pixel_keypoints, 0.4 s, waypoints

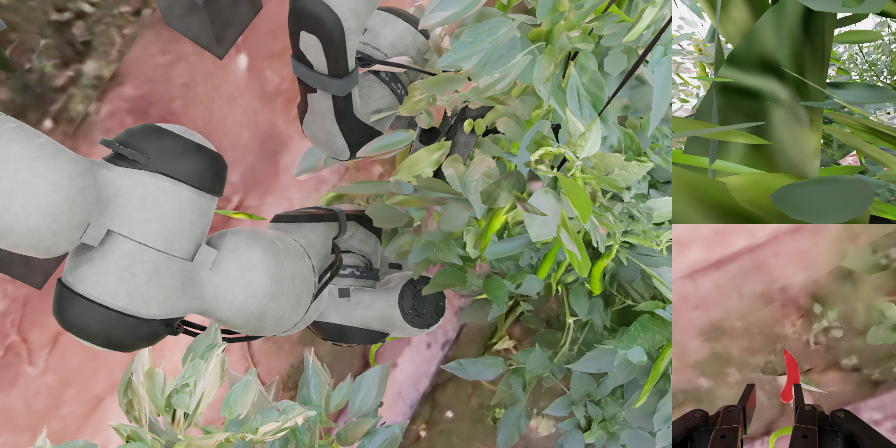R 31 145 1399, -22 12 97, 79 -56 26, 35. L 294 -30 974, 84 49 -23, -45 87 22, 9. Camera 1431, 0 -23 -97

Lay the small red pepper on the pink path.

R546630520512643518540615518 L666385498751472499761450501
